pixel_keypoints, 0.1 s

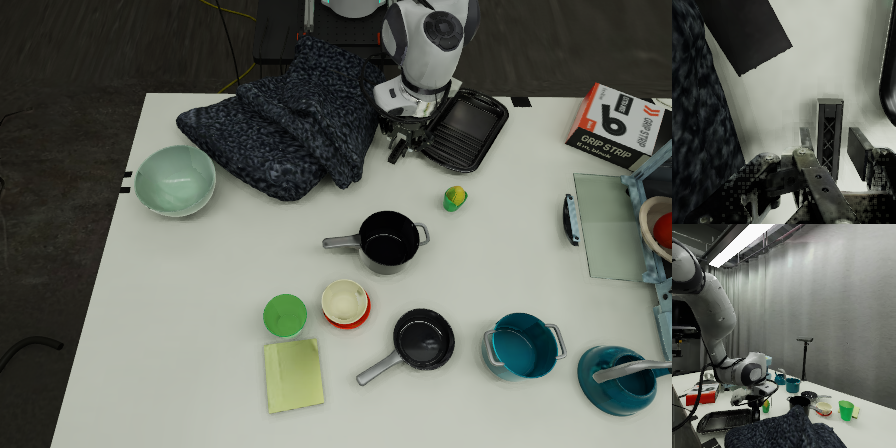R 147 -180 1010, -9 39 91, 85 51 -14, 32. Camera 840, 1 -45 -89

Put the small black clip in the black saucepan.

R575341504554381503570395504
